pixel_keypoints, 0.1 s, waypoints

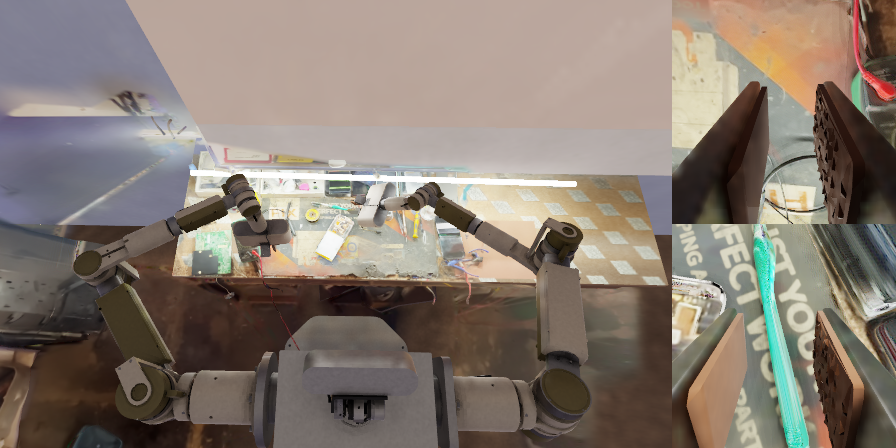R 60 -59 1386, -57 1 82, 37 -89 27, 27. L -202 71 1232, 2 37 93, -100 6 -1, 17. Camera 1314, -1 -36 -93

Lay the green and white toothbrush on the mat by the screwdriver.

R539473500515482501519468499 L428515500428535500442534500
